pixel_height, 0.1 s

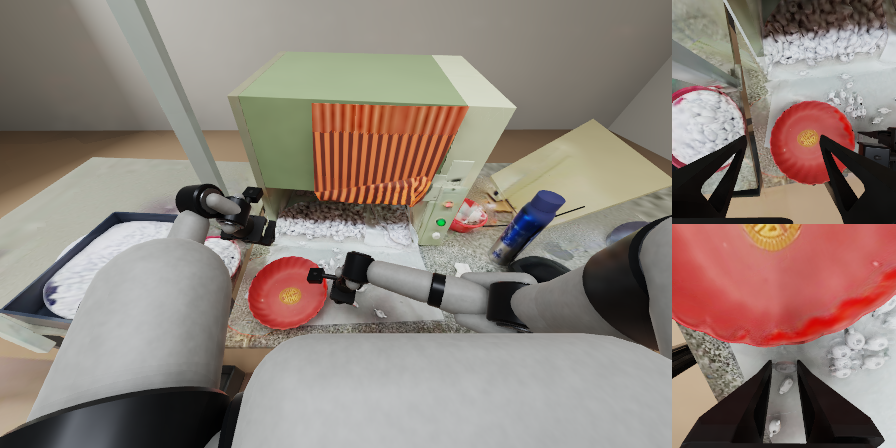R 10 664 325, -19 98 4, 19 0 98, 30. L -222 481 417, 7 90 42, 99 0 -17, 89. Base. Camera 698, 0 72 70, 100 0 0

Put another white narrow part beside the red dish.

R338298029500499500494 L258237217500500500501 B500500500
